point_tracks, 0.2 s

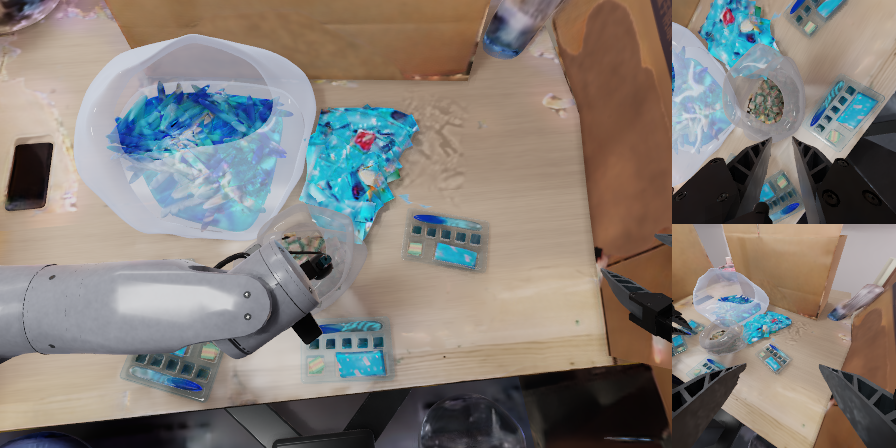R 345 37 552, -39 -40 83, 87 -46 18, 82. L -70 101 704, 2 10 100, 59 80 -9, 23. Camera 848, 0 -41 -91
0: (753.4, 315.5, 0.452)
1: (603.2, 278.1, 0.542)
2: (670.8, 236.2, 0.561)
10: (276.3, 297.9, 0.584)
11: (296.4, 305.5, 0.702)
12: (279.2, 281.5, 0.706)

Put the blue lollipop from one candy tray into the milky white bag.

10: (299.6, 304.2, 0.582)
11: (312.4, 317.3, 0.698)
12: (298.1, 291.4, 0.704)
